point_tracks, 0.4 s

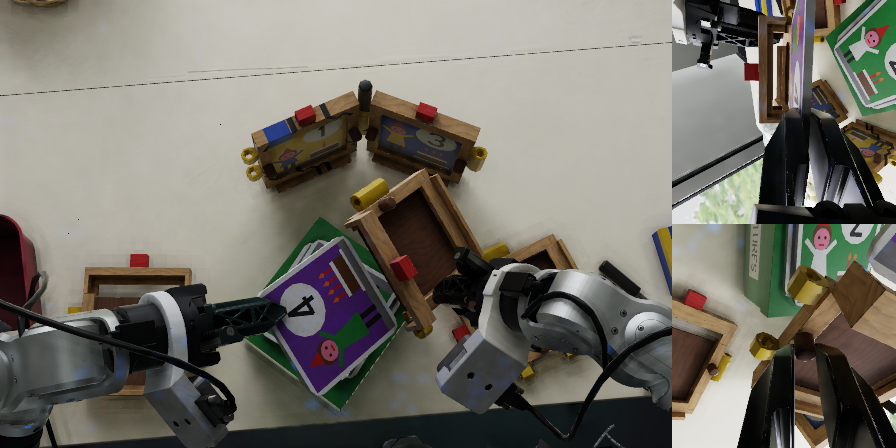R 100 64 798, -47 1 88, -76 -51 -40, 11. L -52 72 718, 80 -9 60, -56 24 79, 4. Camera 946, 0 -28 -96
0: (538.1, 304.3, 0.693)
1: (460.5, 303.8, 0.805)
2: (435.5, 287.1, 0.792)
10: (132.2, 338.9, 0.647)
11: (263.8, 316.3, 0.728)
12: (279.1, 311.3, 0.709)

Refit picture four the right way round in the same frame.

0: (538.0, 304.6, 0.693)
1: (456.0, 300.9, 0.802)
2: (440.1, 290.2, 0.795)
10: (146.1, 330.0, 0.653)
11: (276.6, 309.2, 0.732)
12: (289.3, 304.9, 0.717)
